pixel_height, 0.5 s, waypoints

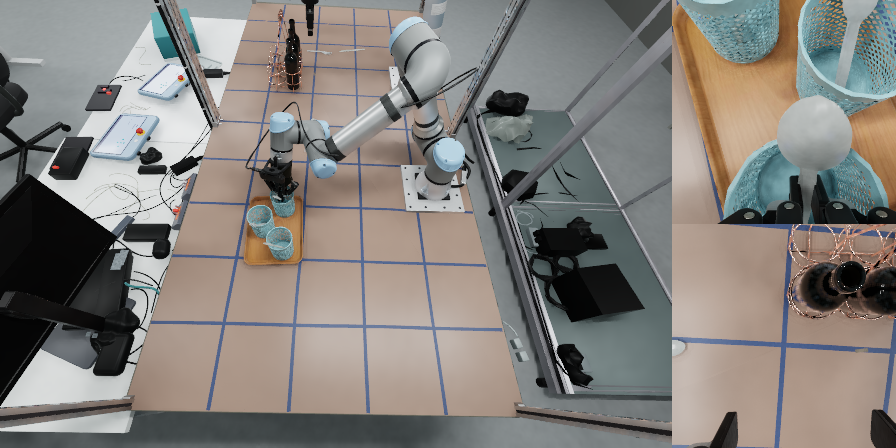R -88 701 1383, -3 100 4, -5 -4 100, 88. L -175 929 628, -9 95 -31, -96 0 28, 11. Camera 1026, 4 87 49, 100 -4 0

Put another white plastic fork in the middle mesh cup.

L281188138502500500516
